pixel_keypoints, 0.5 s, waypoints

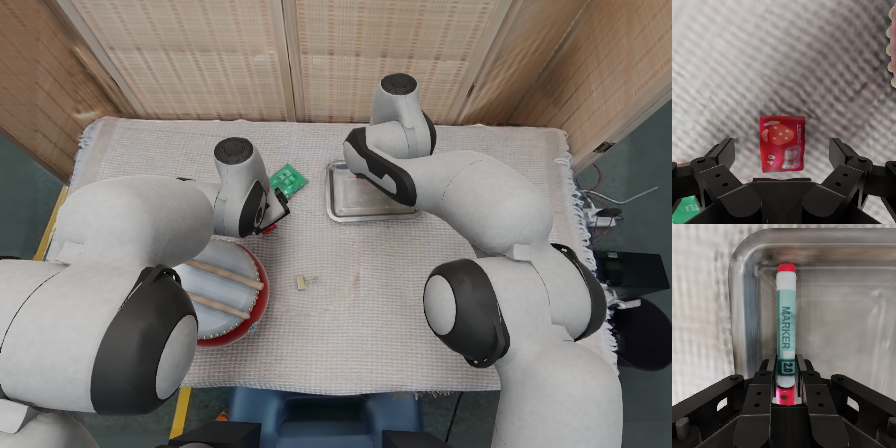R 117 -145 993, -1 38 93, 6 92 -38, 15. L -189 -7 944, -2 38 92, -79 56 -25, 85. Camera 889, 2 -38 -92

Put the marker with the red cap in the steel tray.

R547384504541417501542426506 L420466500412513500445480500
